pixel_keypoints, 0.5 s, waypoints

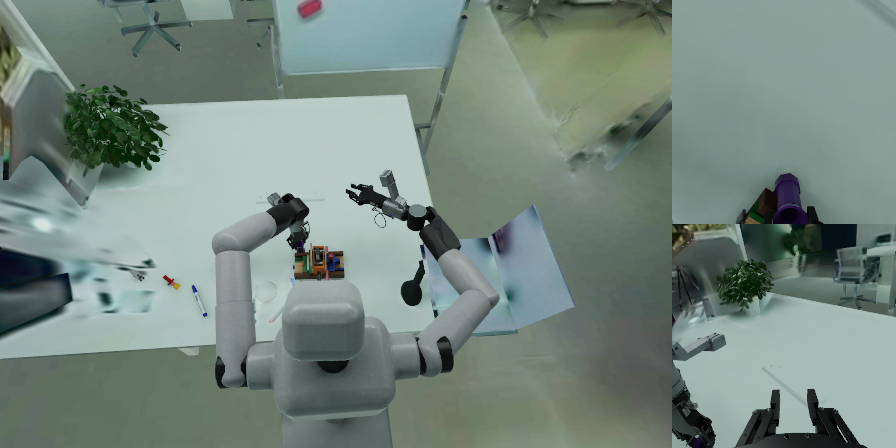R 57 -125 1340, -83 -39 41, 56 -61 55, 26. L -142 76 1441, 0 51 86, 78 -54 32, 35. Camera 1345, 0 -52 -86

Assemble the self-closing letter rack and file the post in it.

R545467500511455498520442502 L461507501471521503456538499
